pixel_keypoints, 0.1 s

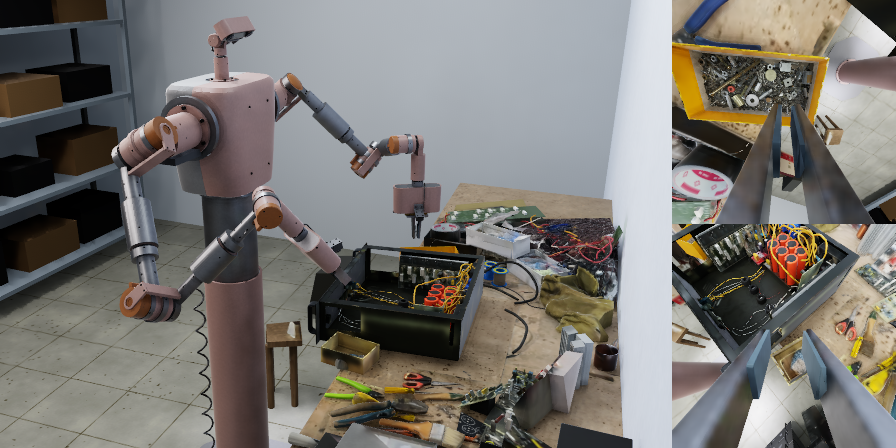R 13 124 1608, 57 62 54, 46 30 -84, 27. L 252 31 2140, 1 95 32, -100 4 -9, 7. Camera 879, 0 -94 -34

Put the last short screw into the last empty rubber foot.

R476533500502574498509583502 L580458510573513510585511511
